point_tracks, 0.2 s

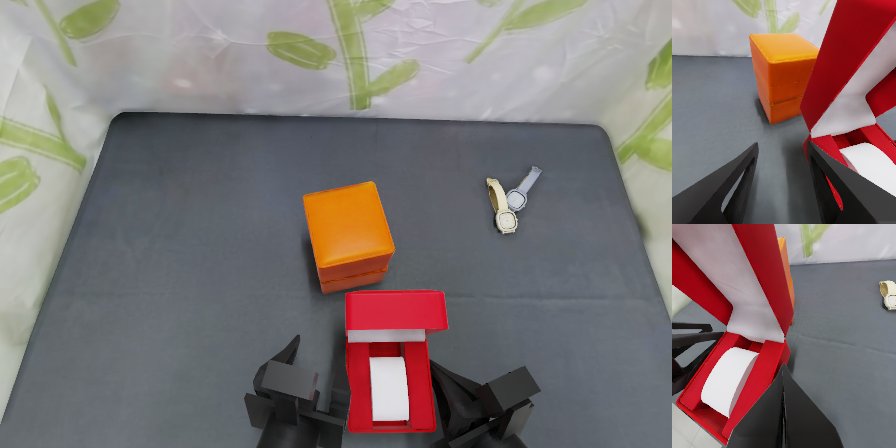R 119 179 419, -39 -48 78, 92 -23 32, 0. L -21 155 424, 25 -59 77, 97 18 -18, 57. Base. Camera 552, 1 -39 -92
0: (512.2, 475.6, 0.325)
1: (427.0, 374.3, 0.416)
2: (440.7, 368.3, 0.422)
10: (283.0, 459.1, 0.332)
11: (349.1, 358.0, 0.418)
12: (289.3, 342.9, 0.431)
base: (0.000, 0.000, 0.000)

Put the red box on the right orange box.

0: (502.3, 488.0, 0.313)
1: (410.8, 384.7, 0.400)
2: (424.4, 377.5, 0.408)
10: (294.0, 466.9, 0.326)
11: (363.7, 364.9, 0.408)
12: (302.0, 347.1, 0.425)
